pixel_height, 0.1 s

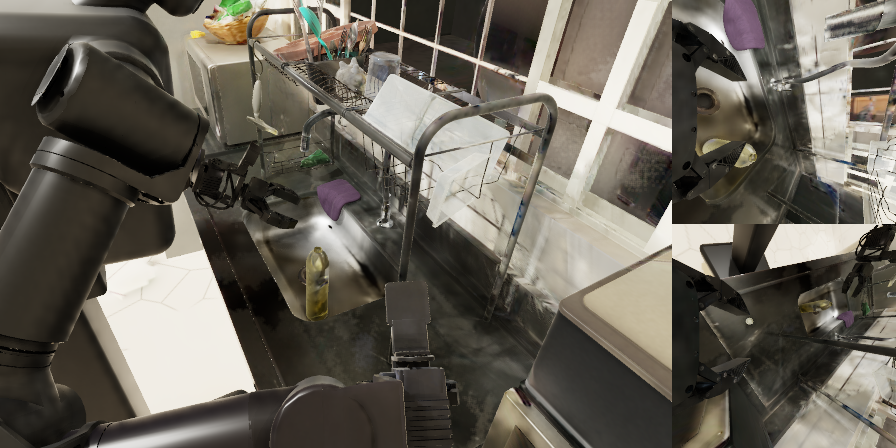R 99 559 353, 10 80 59, 99 -9 -4, 80. L -87 648 917, 89 46 -1, -1 0 -100, 103. Camera 768, 0 59 80, 100 0 0

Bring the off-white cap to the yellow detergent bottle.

R395394179487473502487 L300226099499512497500
